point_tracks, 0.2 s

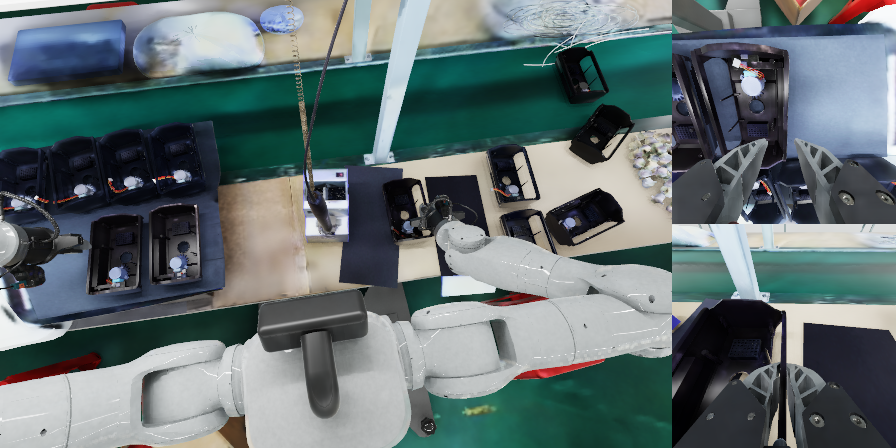R 264 -49 990, -13 -46 88, 99 -14 7, 6. L -579 51 748, -1 10 99, -99 14 -2, 33. Camera 965, 0 -32 -95
0: (441.8, 226.2, 0.884)
1: (420.9, 208.1, 0.989)
2: (429.5, 206.8, 0.991)
10: (29.2, 244.7, 0.629)
11: (65.7, 248.5, 0.747)
12: (89.4, 245.2, 0.749)

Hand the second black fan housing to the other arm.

0: (441.6, 225.8, 0.883)
1: (421.7, 207.5, 0.988)
2: (428.2, 206.5, 0.989)
10: (28.9, 244.9, 0.629)
11: (65.3, 248.7, 0.747)
12: (89.4, 245.3, 0.749)
